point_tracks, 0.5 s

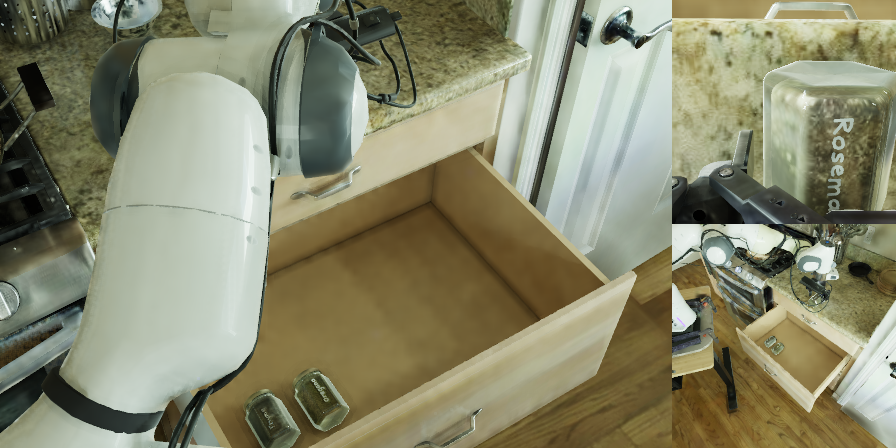R -37 -186 1274, -1 68 73, -86 37 -35, 88. Camera 852, 0 -67 -74
0: (309.7, 29.6, 1.186)
1: (342.0, 86.8, 1.293)
2: (278.4, 110.0, 1.255)

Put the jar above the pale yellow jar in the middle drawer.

0: (312.8, 29.6, 1.189)
1: (345.4, 85.6, 1.296)
2: (281.9, 109.3, 1.260)
